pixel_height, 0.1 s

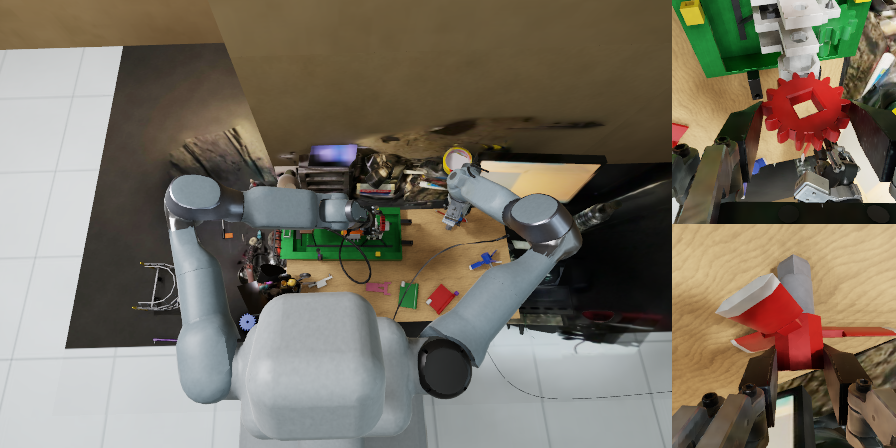R 422 1267 423, 19 98 2, -88 16 45, 28. L 139 1138 349, 50 85 15, 1 -18 98, 54. Camera 1460, -1 96 29, 100 1 0

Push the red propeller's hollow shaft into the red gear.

R455214201500500500486 L382224322500500500486
